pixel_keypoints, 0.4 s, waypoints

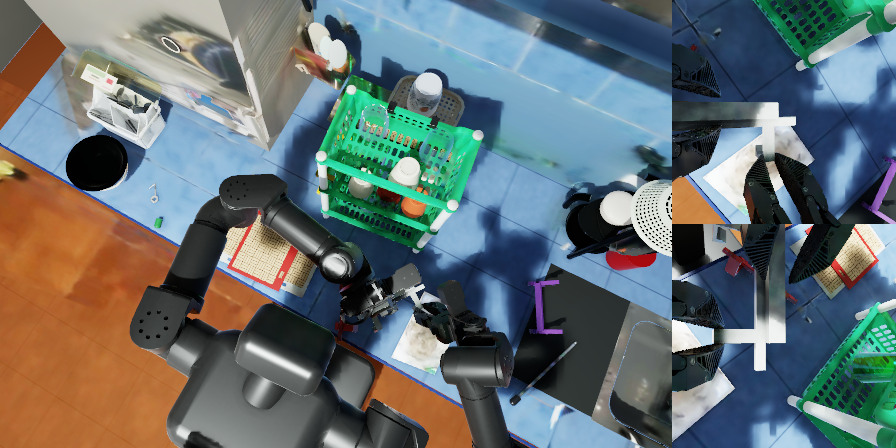R 232 230 1207, -33 -10 94, 89 -37 27, 16. L 141 193 1192, 34 13 93, 44 86 -28, 31. Camera 1435, 0 -27 -96

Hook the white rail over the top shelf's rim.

R609647500581629502588624498 L542609507558622505548593507
